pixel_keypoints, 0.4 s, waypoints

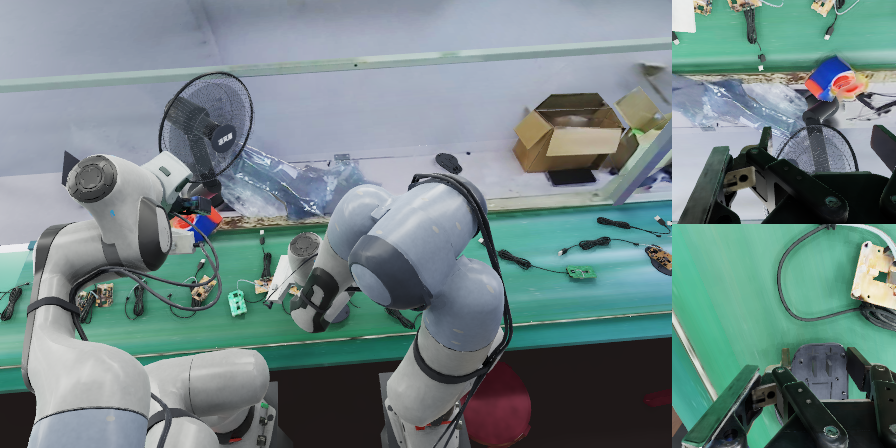R -57 238 1169, 3 56 83, 20 -81 55, 54. L -336 -26 888, -2 11 99, -100 6 -2, 88. Camera 1113, -3 -56 -82

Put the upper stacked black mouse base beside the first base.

R476596503478630512481614493
